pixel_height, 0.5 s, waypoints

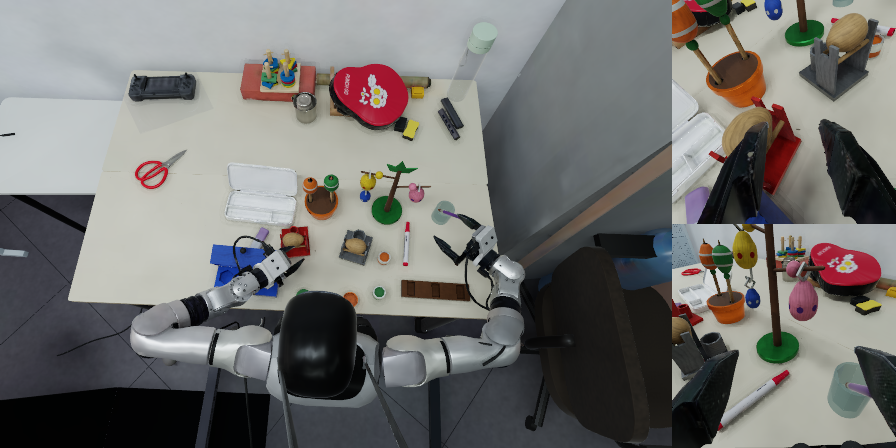R 279 853 313, -67 17 73, 74 1 67, 82. L -104 891 254, 69 42 60, 57 21 -80, 36. Camera 1004, 0 94 35, 100 0 0

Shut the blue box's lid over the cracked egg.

R449228150500500500501 L256264118495427481499
